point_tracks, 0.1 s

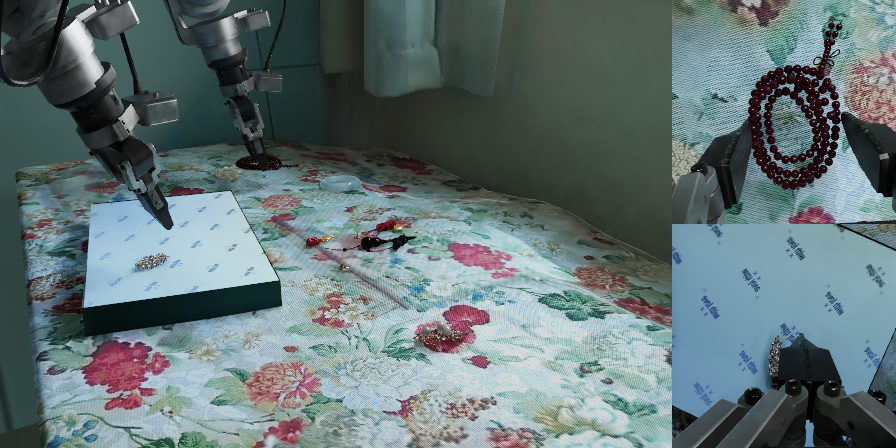R -196 -1 759, 31 75 58, 67 26 -69, 0. L -134 -109 1142, 23 87 43, 34 34 -88, 56. Camera 367, 0 -93 -37
0: (113.9, 137.0, 0.689)
1: (162.3, 220.8, 0.766)
2: (170.8, 225.4, 0.752)
10: (238.5, 95.1, 1.090)
11: (264.0, 167.0, 1.108)
12: (253.8, 155.9, 1.175)

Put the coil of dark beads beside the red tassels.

0: (113.7, 137.0, 0.689)
1: (162.1, 220.8, 0.766)
2: (170.6, 225.4, 0.752)
10: (238.9, 95.1, 1.088)
11: (264.0, 166.6, 1.109)
12: (254.7, 156.5, 1.170)
